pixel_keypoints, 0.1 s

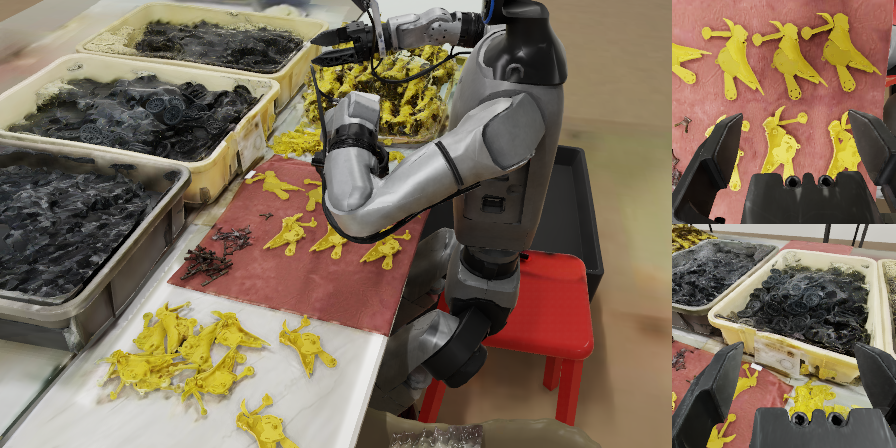R -34 -311 1196, -98 18 7, -5 -60 80, 83. L 29 -72 1082, 10 35 93, 98 15 -16, 83. Camera 687, 0 -80 -60

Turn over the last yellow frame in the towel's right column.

R547222500482260498480225502 L512375489551434490485420491
